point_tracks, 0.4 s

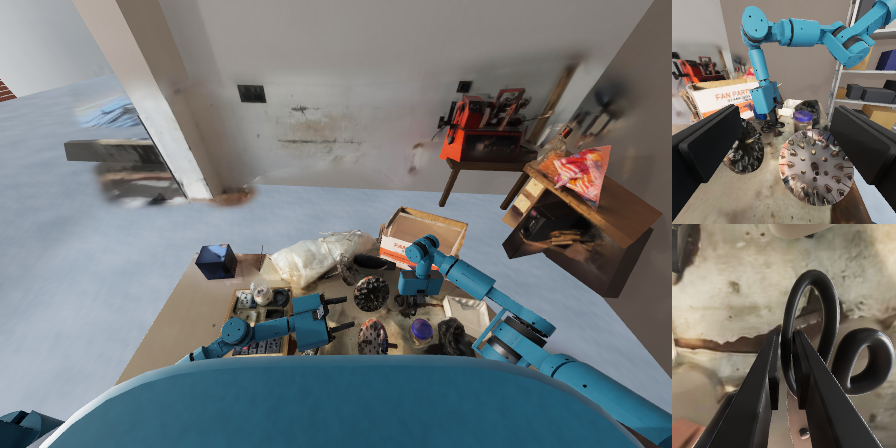R 311 310 862, 3 84 54, -100 1 4, 9. L 31 266 659, 97 -15 19, 24 68 -69, 71. Base. Camera 861, 0 -72 -70
0: (420.2, 281.3, 0.797)
1: (418.6, 302.5, 0.861)
2: (411.1, 302.5, 0.862)
10: (306.8, 321.2, 0.636)
11: (350.7, 327.0, 0.628)
12: (342.4, 298.0, 0.691)
base: (0.000, 0.000, 0.000)

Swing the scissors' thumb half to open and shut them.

0: (419.8, 282.4, 0.801)
1: (417.0, 303.4, 0.866)
2: (411.9, 303.4, 0.867)
10: (306.9, 321.2, 0.636)
11: (350.8, 327.0, 0.628)
12: (342.4, 298.0, 0.691)
